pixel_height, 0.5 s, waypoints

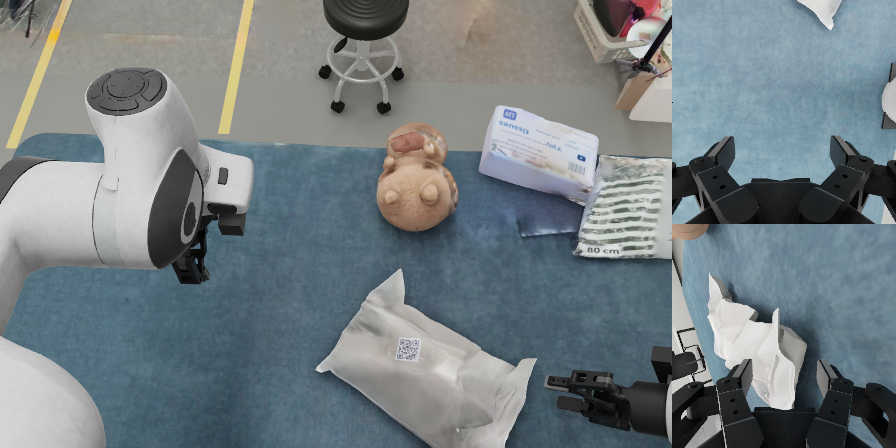R 360 928 156, -75 61 26, 51 79 -35, 57. L -181 716 320, 0 100 -1, -4 -1 -100, 85. Camera 1009, 0 90 44, 100 0 0

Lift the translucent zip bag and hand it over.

R547421078508487506500
